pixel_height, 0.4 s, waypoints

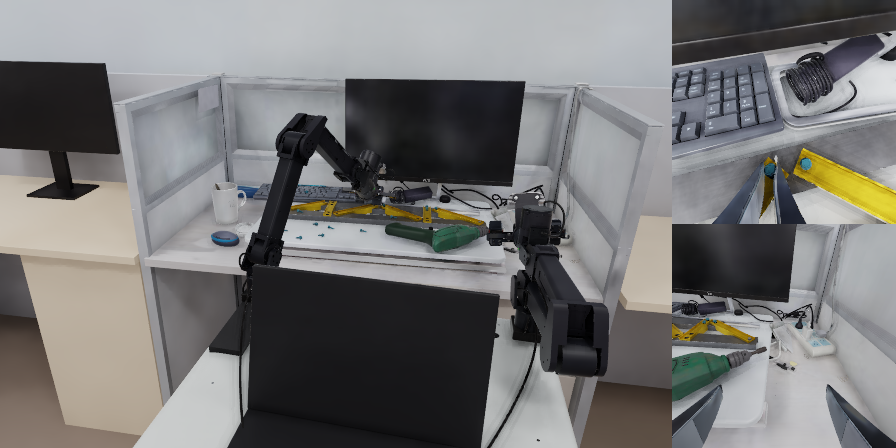R 459 482 1133, 21 11 97, 98 -11 -19, 88. L 124 553 1500, 28 61 74, 93 0 -35, 9. Camera 593, 0 39 92, 100 -1 0

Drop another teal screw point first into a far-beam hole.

R521226111 L374203035499500501491
